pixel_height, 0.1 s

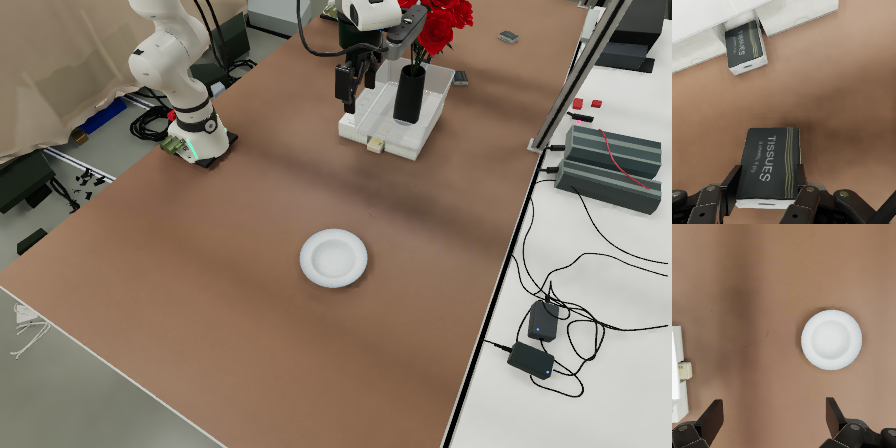R 37 446 622, 2 100 -2, -48 -1 -88, 88. L 332 816 1387, -17 86 -49, -75 21 63, 49. Camera 872, -2 81 58, 100 2 0

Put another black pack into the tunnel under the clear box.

R360101426500500500499 L423071041484486525501
